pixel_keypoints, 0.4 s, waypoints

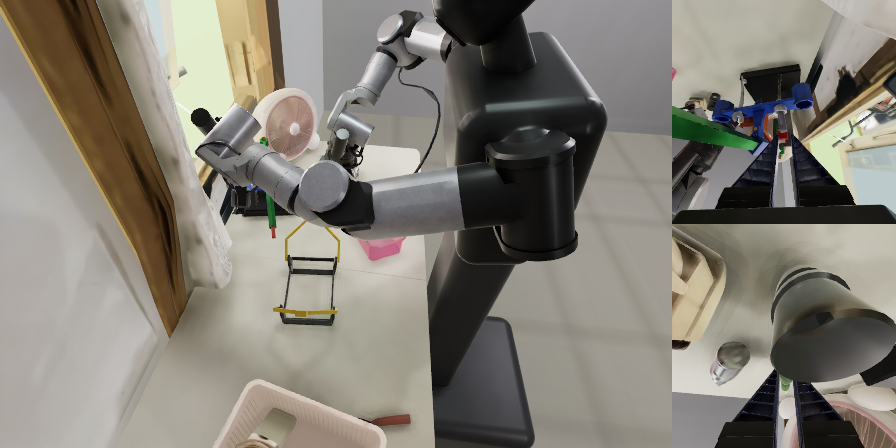R -12 -163 1300, -14 41 90, -95 21 -24, 19. L -221 -137 993, -7 11 99, -100 -7 -7, 19. Camera 828, 1 -70 -71

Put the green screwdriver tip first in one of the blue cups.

R501398500499428498494429502 L405397466404416470423418471
